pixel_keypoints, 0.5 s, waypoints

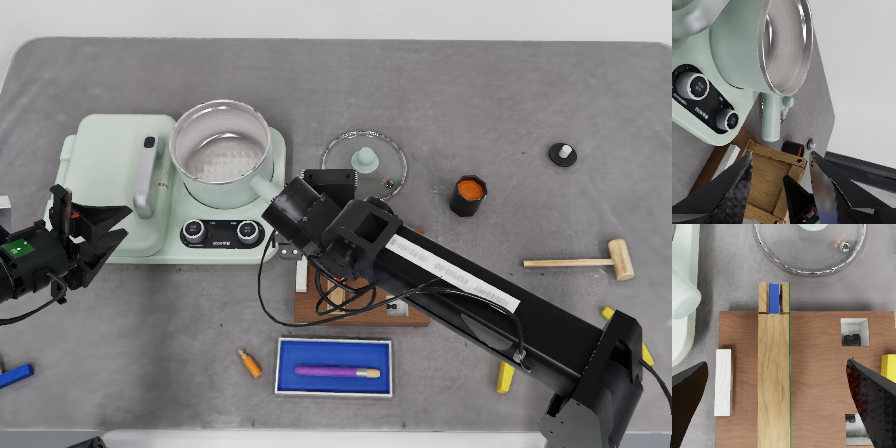R 5 14 761, 0 -9 100, 100 1 0, 83. L -269 0 668, 54 -37 75, 34 -72 -60, 32. Camera 849, 3 -44 -90

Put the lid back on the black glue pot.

R550486478502476480579476482 L192562499287475498283523502
